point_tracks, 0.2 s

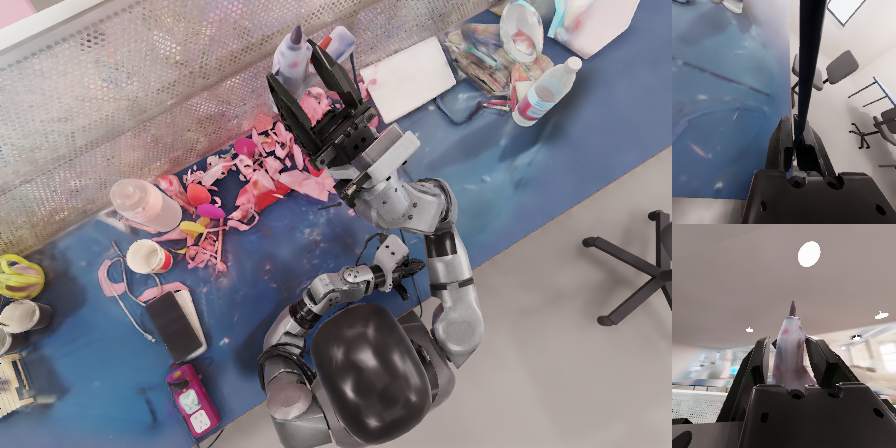R -35 -133 334, -50 -62 -61, 68 -71 16, 37. L 180 87 840, 88 -18 43, 44 62 -65, 3. Camera 952, 0 -22 -98
0: (360.4, 167.1, 0.407)
1: (271.1, 89.8, 0.329)
2: (318.1, 46.1, 0.338)
10: (372.7, 277.9, 0.788)
11: (423.4, 268.5, 0.832)
12: (417.1, 261.0, 0.848)

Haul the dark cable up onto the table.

0: (360.5, 167.1, 0.407)
1: (286.7, 75.3, 0.332)
2: (303.2, 60.0, 0.335)
10: (373.5, 278.2, 0.788)
11: (423.8, 268.5, 0.833)
12: (418.4, 262.0, 0.846)
